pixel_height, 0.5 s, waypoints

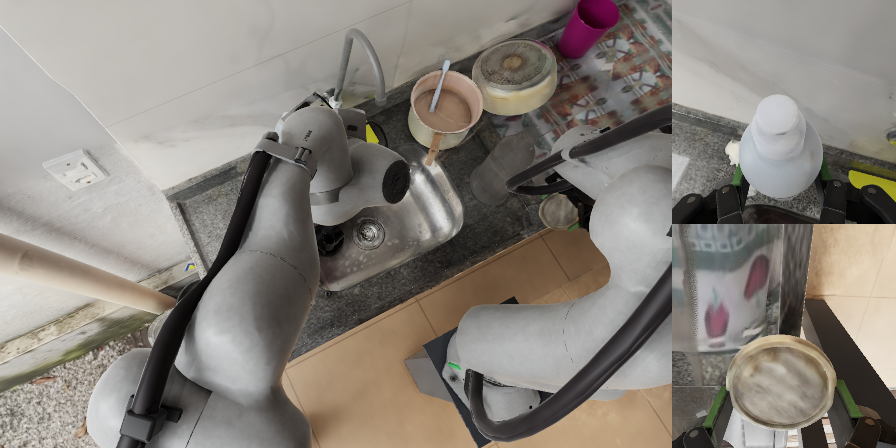R 510 1044 338, -13 99 -10, 54 -1 -84, 86. L -91 904 453, -54 65 54, 70 0 71, 56. Camera 1104, 0 96 28, 100 0 0

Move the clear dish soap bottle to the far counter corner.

R558213067500501501460 L292139204500501500461
